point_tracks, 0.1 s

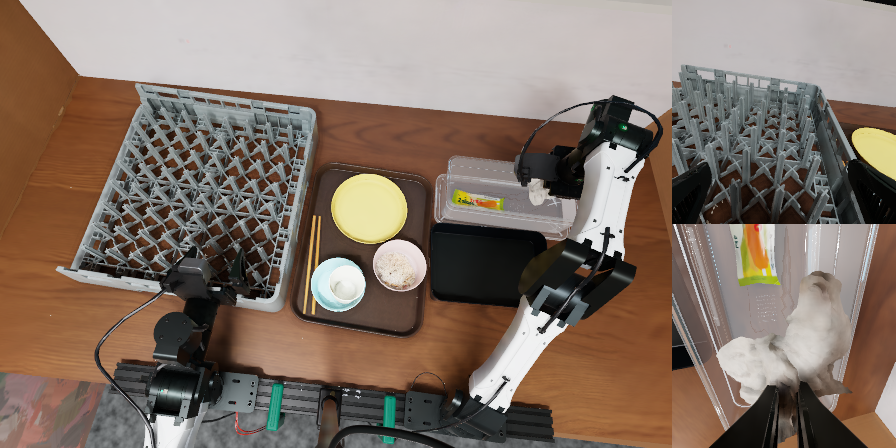R 464 -86 852, 9 18 98, 17 -97 16, 11. L -227 57 750, 12 -87 47, 99 5 -15, 91. Camera 899, 2 -37 -93
0: (578.6, 166.5, 0.734)
1: (549.2, 191.2, 0.849)
2: (550.4, 177.4, 0.854)
10: (200.0, 315.7, 0.694)
11: (245.4, 255.8, 0.742)
12: (190.4, 252.1, 0.758)

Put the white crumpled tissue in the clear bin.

0: (577.5, 171.4, 0.759)
1: (549.5, 194.3, 0.874)
2: (549.7, 184.0, 0.879)
